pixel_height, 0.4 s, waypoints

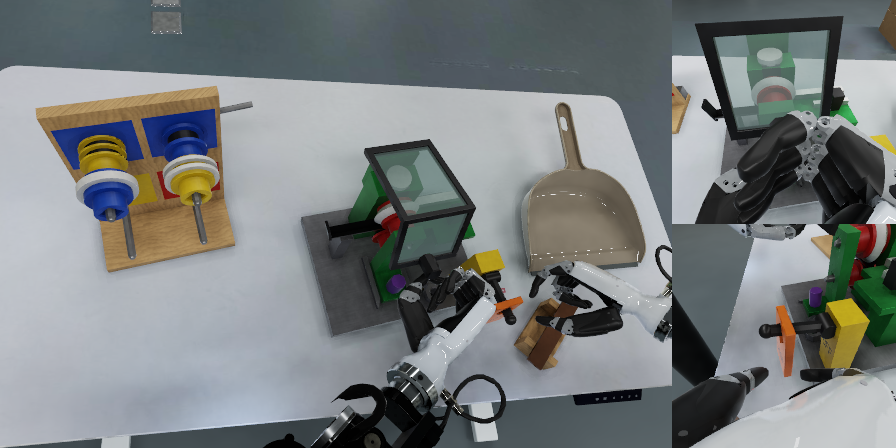R 419 657 185, -87 48 -10, -7 8 99, 29, tips -33 99 196, -38 152 215, -44 110 161, -64 116 153, -85 122 146. L 231 597 203, -11 54 83, 99 0 13, 0, tips 40 119 192, 43 156 203, 46 120 151, 68 124 144, 89 128 137. Camera 762, 16 90 40, 98 -18 0

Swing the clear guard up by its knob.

R537307105500500500505t500501500i500500500 L437272192507500500500i500500500
